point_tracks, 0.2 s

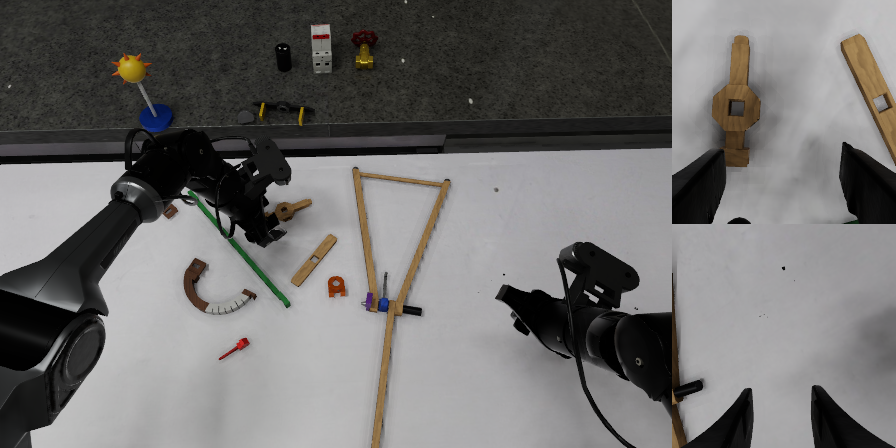R 256 122 599, -4 7 100, 86 51 0, 28. L -108 -10 742, 37 30 88, 48 75 -46, 61. Camera 710, 0 -48 -88
0: (584.1, 331.7, 0.479)
1: (515.2, 307.6, 0.599)
2: (546.4, 326.3, 0.599)
10: (226.4, 190.9, 0.637)
11: (280.0, 236.7, 0.724)
12: (259.5, 199.8, 0.761)

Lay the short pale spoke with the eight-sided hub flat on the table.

0: (584.2, 331.7, 0.479)
1: (515.2, 307.7, 0.599)
2: (546.4, 326.4, 0.599)
10: (220.2, 180.8, 0.639)
11: (278.1, 224.1, 0.725)
12: (258.7, 186.4, 0.761)
